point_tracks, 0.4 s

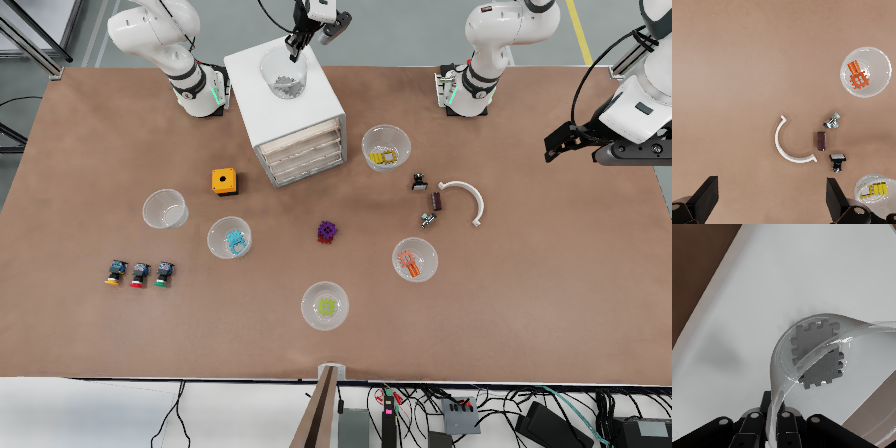R -118 -479 892, -38 35 86, -48 72 -51, 8. L 469 -131 627, 5 31 95, -100 -1 5, 89. Camera 1050, -2 -31 -95
0: (307.1, 18.1, 0.790)
1: (297.2, 54.4, 0.899)
2: (291.9, 58.7, 0.885)
10: (618.0, 121.7, 0.513)
11: (541.6, 159.0, 0.630)
12: (597.7, 158.8, 0.624)

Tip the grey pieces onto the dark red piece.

0: (303.4, 17.3, 0.787)
1: (295.0, 54.8, 0.897)
2: (289.7, 59.1, 0.883)
